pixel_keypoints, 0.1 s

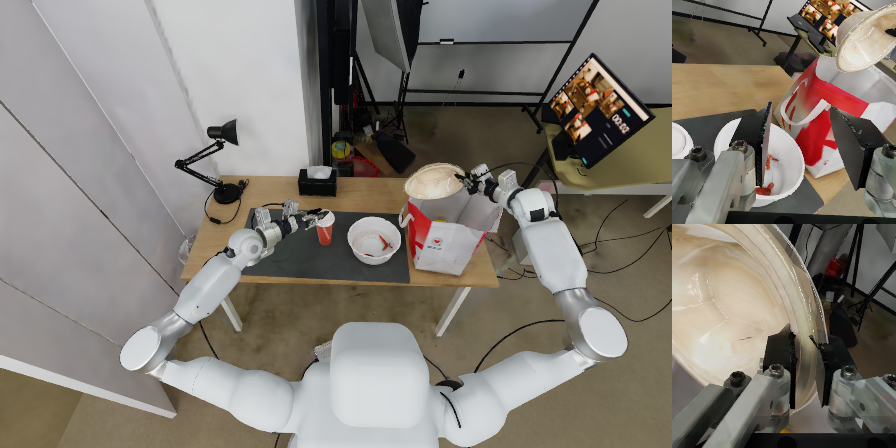R 445 -180 1095, -37 -44 81, 82 -57 7, 13. L -45 -43 1046, 75 -34 57, 65 22 -73, 40. Camera 1179, 0 -63 -78

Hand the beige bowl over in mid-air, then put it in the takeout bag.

R647441499619428501624423500 L459499500493484496481478503
